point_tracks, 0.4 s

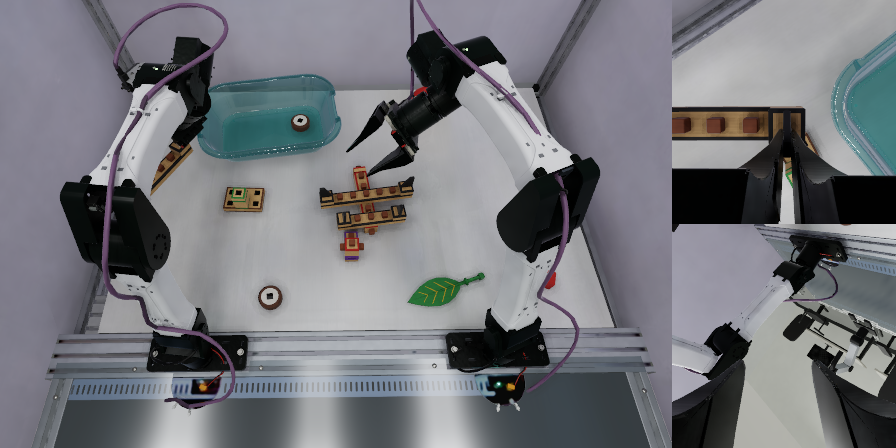R 46 -115 710, -76 48 44, 62 74 26, 51. L -330 -178 845, -60 3 80, 51 -76 41, 6. Camera 872, -1 -48 -88
0: (420.7, 118.1, 0.657)
1: (350.1, 142.4, 0.701)
2: (374.3, 174.2, 0.719)
10: (196.3, 126.1, 0.749)
11: (181.8, 134.7, 0.850)
12: (173.6, 142.9, 0.839)

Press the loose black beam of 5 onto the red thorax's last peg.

0: (417.3, 127.9, 0.617)
1: (346.3, 156.5, 0.673)
2: (376.2, 181.6, 0.704)
10: (205.3, 127.5, 0.695)
11: (197.4, 134.9, 0.804)
12: (188.6, 139.8, 0.797)
